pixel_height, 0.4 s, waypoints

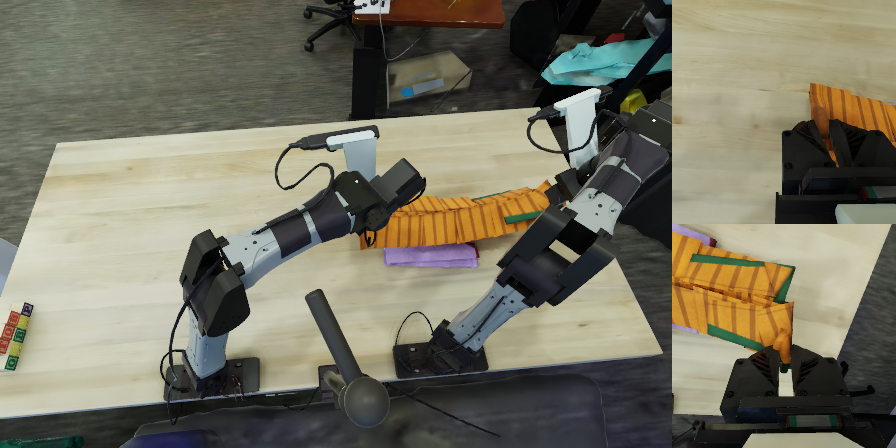R 478 669 428, 8 96 27, 92 -17 34, 12. L 38 676 446, -8 74 67, 99 -3 16, 12. Camera 851, -1 87 48, 100 1 0

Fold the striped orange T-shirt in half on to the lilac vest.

R588205177503500496488 L383187175504504499488
